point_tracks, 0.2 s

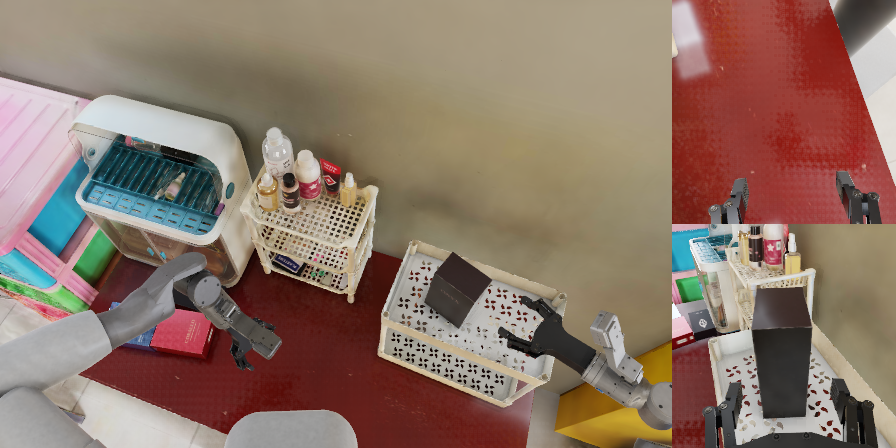R 331 171 900, -73 -47 49, 66 -65 36, 72. L -161 274 1053, 36 65 66, -57 72 -40, 72. Camera 1290, -2 -50 -87
0: (579.4, 356.4, 0.841)
1: (502.3, 335.3, 0.883)
2: (528.8, 299.3, 0.917)
10: (233.1, 322.0, 0.974)
11: (247.5, 369.0, 1.035)
12: (274.3, 333.8, 1.072)

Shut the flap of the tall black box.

0: (578.8, 356.7, 0.843)
1: (501.8, 335.9, 0.886)
2: (528.3, 299.9, 0.920)
10: (233.1, 322.0, 0.974)
11: (247.4, 369.0, 1.035)
12: (274.3, 333.7, 1.072)
